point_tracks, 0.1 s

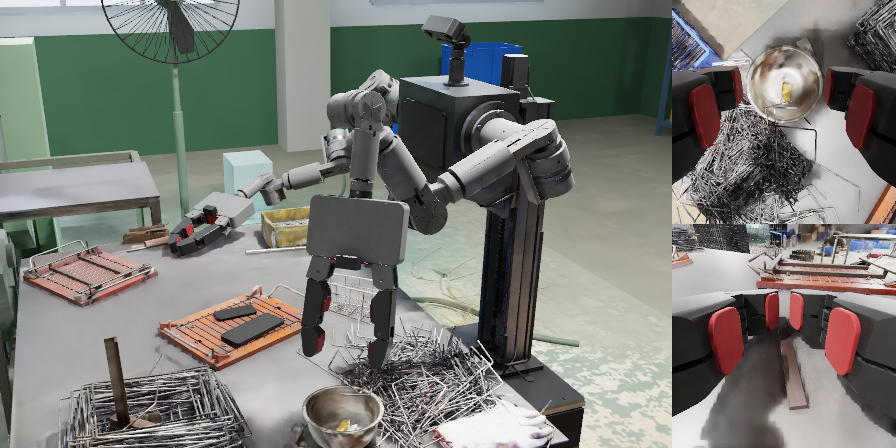R -487 75 2214, -54 53 -65, -82 -18 54, 22. L 17 237 1326, -10 99 5, -93 -11 36, 106. Camera 859, 0 -94 -34
0: (202.7, 227.6, 2.292)
1: (181.5, 249.8, 2.202)
2: (171.9, 247.0, 2.225)
10: (351.8, 288.6, 1.320)
11: (313.6, 347.4, 1.349)
12: (377.5, 359.6, 1.303)

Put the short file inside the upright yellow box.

0: (202.7, 227.5, 2.292)
1: (182.3, 250.0, 2.201)
2: (171.2, 246.8, 2.226)
10: (351.8, 288.7, 1.320)
11: (313.7, 347.5, 1.349)
12: (377.5, 359.7, 1.303)
